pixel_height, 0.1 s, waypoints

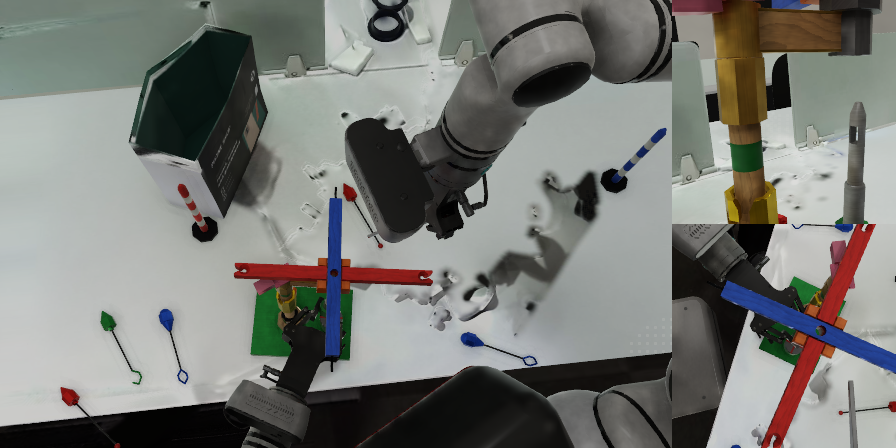R 95 631 257, -8 100 4, -40 -7 91, 11. L -15 886 204, 36 21 91, 92 9 -39, 20. Camera 1017, 0 93 36, 100 0 0

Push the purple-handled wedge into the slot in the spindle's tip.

R423212387500500500489 L327306139499498496480
